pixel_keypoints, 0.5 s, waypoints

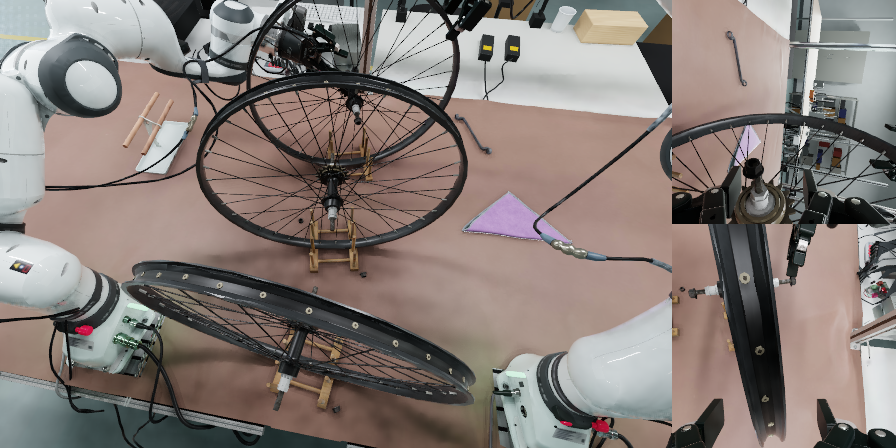R 255 -448 697, -33 30 89, 8 -94 34, 78. L 16 -441 860, 94 33 8, 24 -49 -83, 54. Camera 839, 0 -49 -87

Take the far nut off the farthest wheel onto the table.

R653129496611225492608179494 L469249524512256529505287519
